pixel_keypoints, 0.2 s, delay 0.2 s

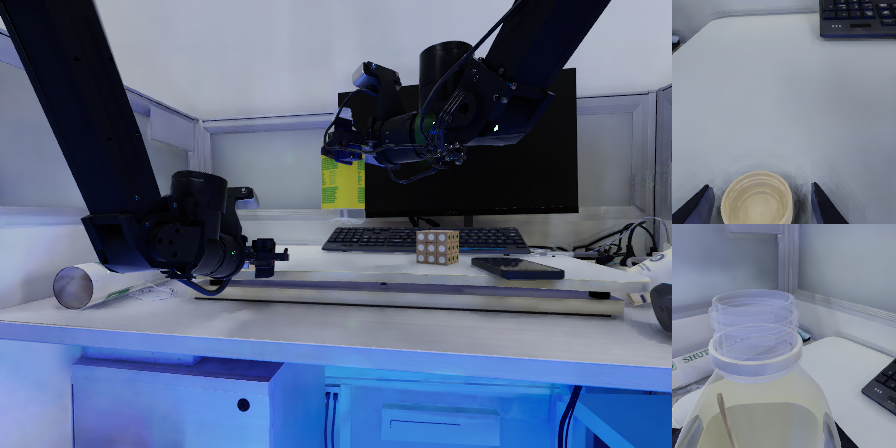R 10 -106 535, -66 -2 75, 75 -2 66, 58. L -137 61 581, 17 17 97, 99 -1 -17, 48. Camera 145, -1 -100 -3

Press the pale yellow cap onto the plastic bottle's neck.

R571375500488390504523398496 L379547501437558499395557501
